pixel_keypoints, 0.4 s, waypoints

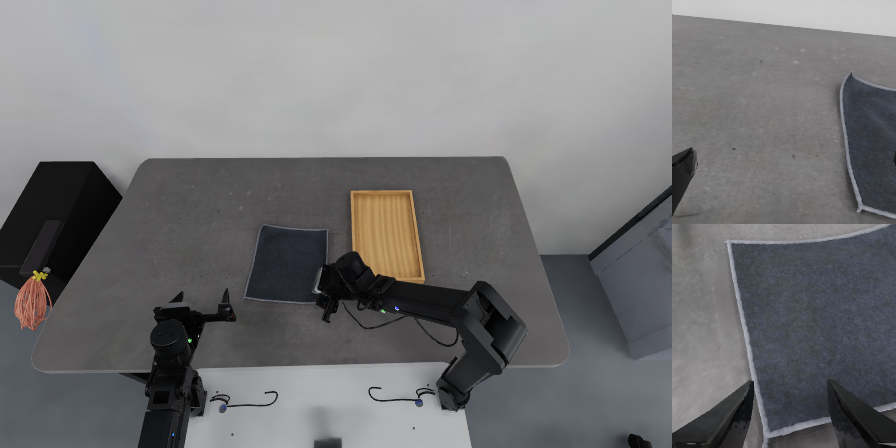R -50 170 967, -67 13 73, 32 -84 44, 41. L -330 177 921, 2 -62 78, 99 -7 -8, 114. Camera 981, 0 -55 -84

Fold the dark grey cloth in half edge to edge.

R482582531453616518455589519
